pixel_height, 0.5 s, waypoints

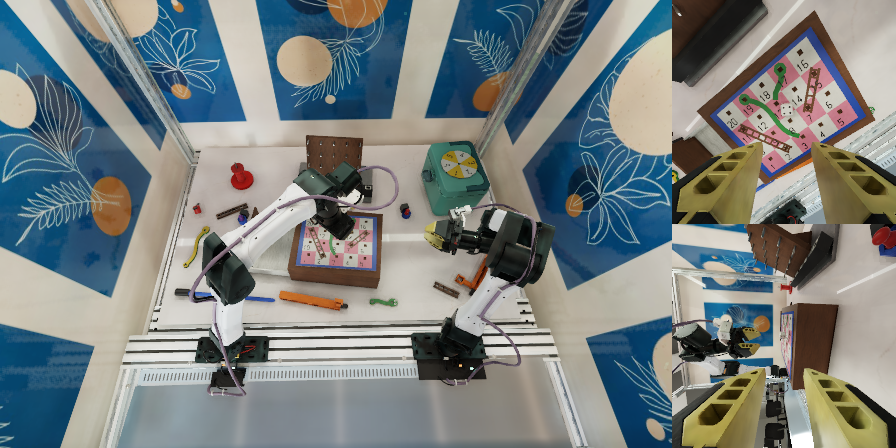R 264 832 446, -94 15 31, 16 99 1, 36. L -6 774 436, 15 97 18, 75 1 -66, 47. Camera 973, -1 87 50, 100 1 0

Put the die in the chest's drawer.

R429232156496503510501 L339227185501502499501
